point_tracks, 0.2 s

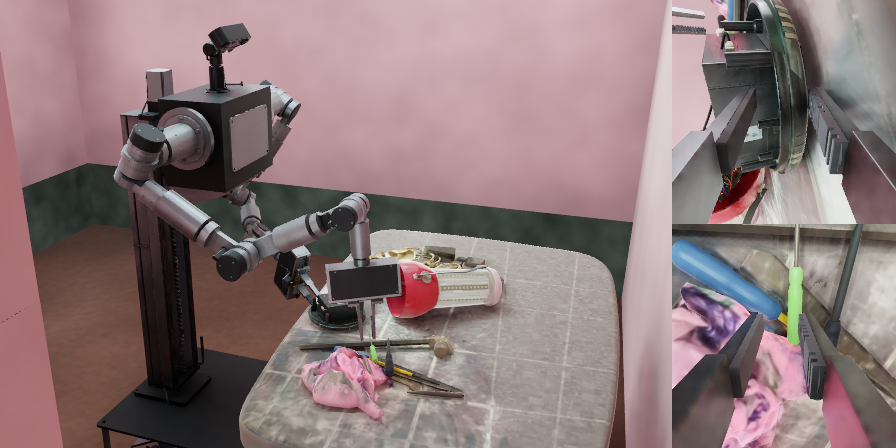R 72 249 1620, 9 94 33, 99 -11 4, 21. L -49 204 1878, 54 61 -58, -22 77 61, 31. Camera 862, 0 -94 -34
0: (363.8, 285.8, 1.580)
1: (358.7, 334.9, 1.619)
2: (376.6, 332.9, 1.620)
10: (294.2, 271.8, 1.948)
11: (315.5, 308.0, 1.894)
12: (319.3, 294.5, 1.863)

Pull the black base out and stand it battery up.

0: (364.5, 285.1, 1.578)
1: (359.3, 334.1, 1.618)
2: (377.3, 332.1, 1.619)
10: (291.2, 268.6, 1.960)
11: (312.1, 304.7, 1.907)
12: (316.0, 291.5, 1.876)
